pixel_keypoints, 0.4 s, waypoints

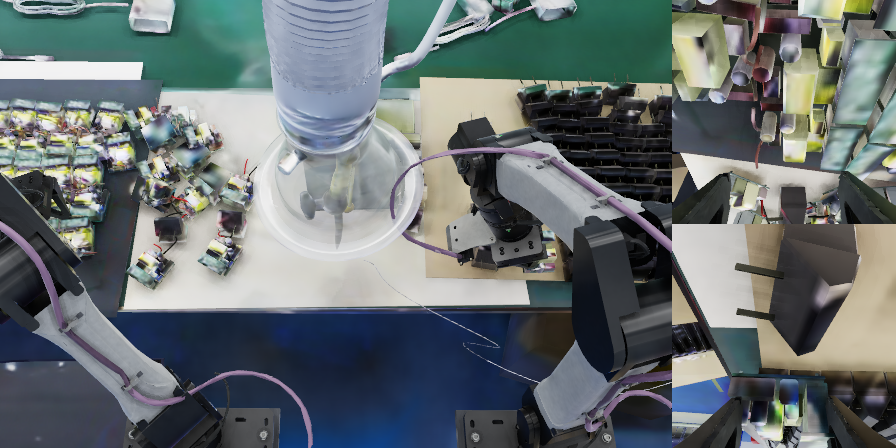R 277 35 907, 45 41 79, -2 -88 47, 43. L -407 12 922, 31 40 86, -14 -88 46, 55. Camera 909, 0 -41 -91

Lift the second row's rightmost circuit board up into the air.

R666473503687547509683499501 L163458506226476505225538510
